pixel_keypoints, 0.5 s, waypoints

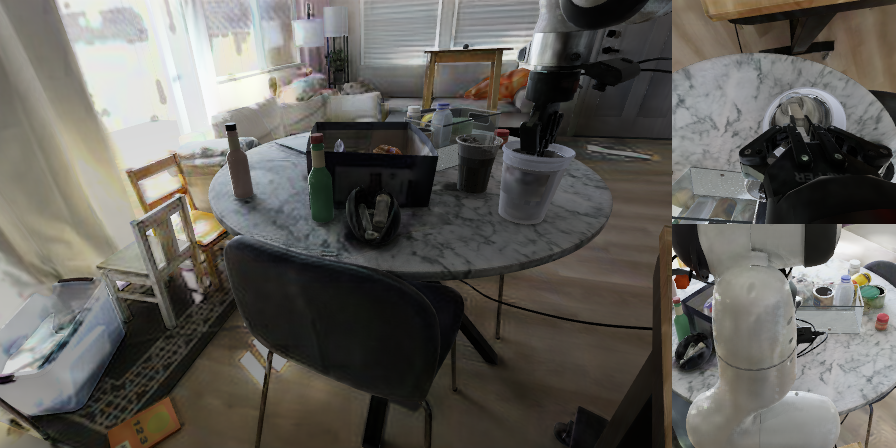R 373 -114 630, 6 88 47, -74 35 -57, 21. Camera 332, -4 -87 -49

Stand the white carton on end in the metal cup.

R713317500700413500692421505
